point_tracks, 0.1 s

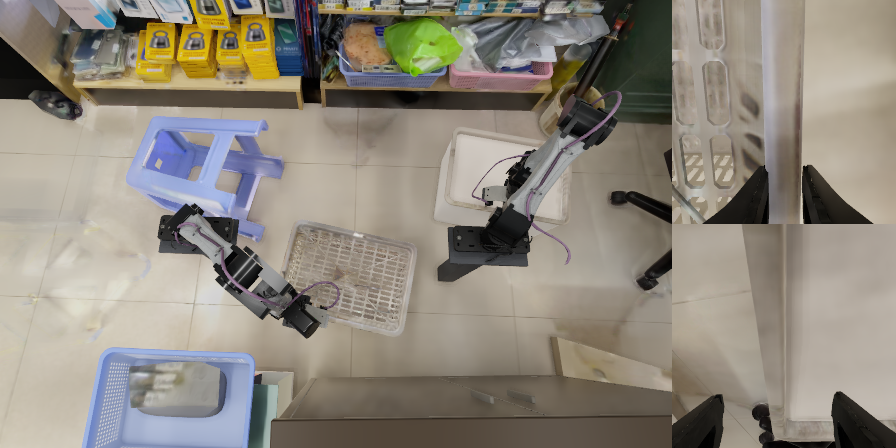R 584 -60 1285, 31 34 89, 19 -94 29, 55. L -99 285 1239, 22 31 92, -23 94 -27, 16. Camera 1507, -1 -29 -96
0: (516.6, 190.7, 1.179)
1: (512.2, 216.4, 1.274)
2: (513.6, 195.5, 1.296)
10: (292.6, 309.4, 1.128)
11: (303.4, 319.3, 1.234)
12: (306.2, 308.0, 1.244)

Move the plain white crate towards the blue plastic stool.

0: (513.7, 195.0, 1.196)
1: (509.4, 220.1, 1.292)
2: (510.7, 199.2, 1.314)
10: (293.4, 309.7, 1.128)
11: (305.5, 317.3, 1.235)
12: (307.0, 311.0, 1.240)
